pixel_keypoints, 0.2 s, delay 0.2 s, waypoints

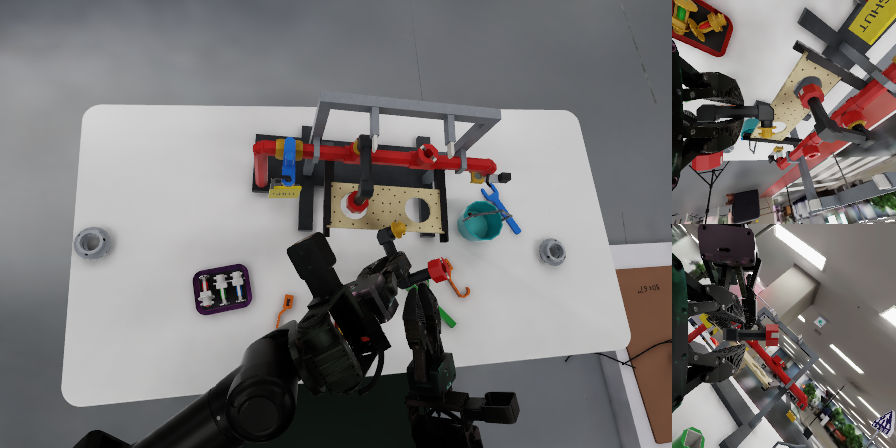R 135 111 684, -18 -98 -4, 54 -13 83, 32. L 97 61 698, 41 -36 83, 76 -36 -54, 18. Camera 850, 16 -25 -95

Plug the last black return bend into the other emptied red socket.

R591691498574592496586580503 L532607499561551507552556493
